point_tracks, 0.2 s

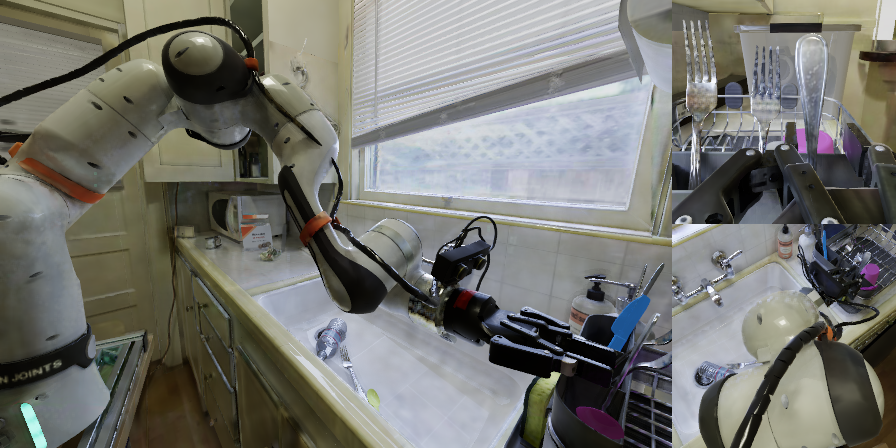R 290 154 294, 65 12 -75, -76 11 -64, 35. Camera 566, 0 -98 -18
0: (483.3, 321.1, 0.384)
1: (602.2, 353.5, 0.312)
2: (596.0, 376.2, 0.276)

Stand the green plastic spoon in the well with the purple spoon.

0: (462.4, 313.7, 0.405)
1: (569.4, 341.9, 0.337)
2: (558.9, 364.7, 0.296)
